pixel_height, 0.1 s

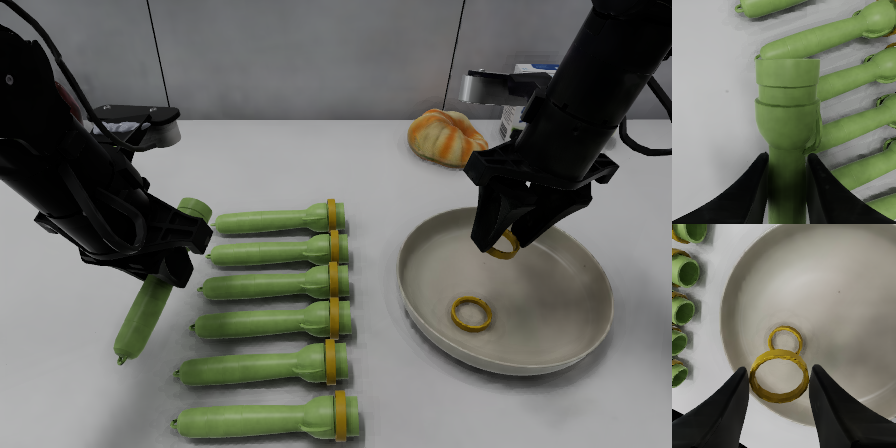R 153 324 339, -25 97 -7, 90 26 35, 38. L -141 344 309, 24 94 23, 94 -16 -31, 21. Camera 429, 1 68 73, 100 -1 0

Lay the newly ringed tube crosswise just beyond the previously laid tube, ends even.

R479214119495505516486 L185249095510522491484
